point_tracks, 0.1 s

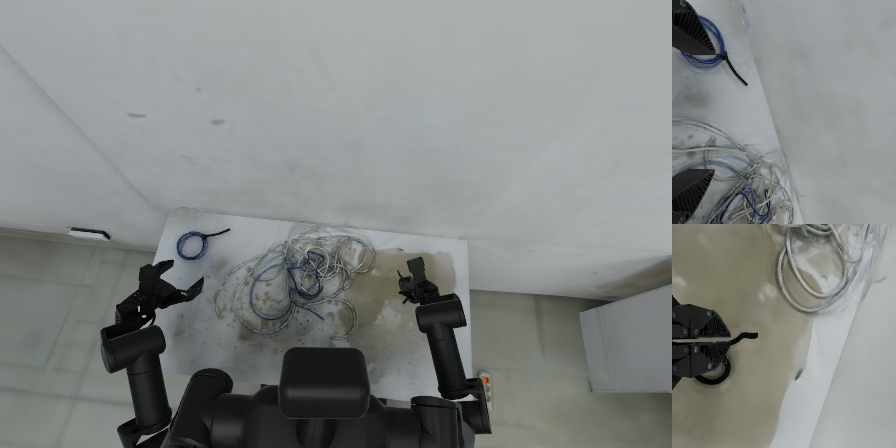R 251 208 1342, -20 -9 98, 94 -30 17, 5. L -446 137 1144, 36 -43 83, 88 45 -15, 108. Camera 1363, 2 -41 -91
0: (418.9, 289.8, 1.225)
1: (401.9, 282.3, 1.340)
2: (408.2, 280.0, 1.344)
10: (163.0, 290.5, 1.044)
11: (209.1, 277.9, 1.134)
12: (175.1, 258.6, 1.153)

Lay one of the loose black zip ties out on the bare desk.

0: (410.3, 297.0, 1.216)
1: (391.6, 291.3, 1.327)
2: (395.9, 288.2, 1.332)
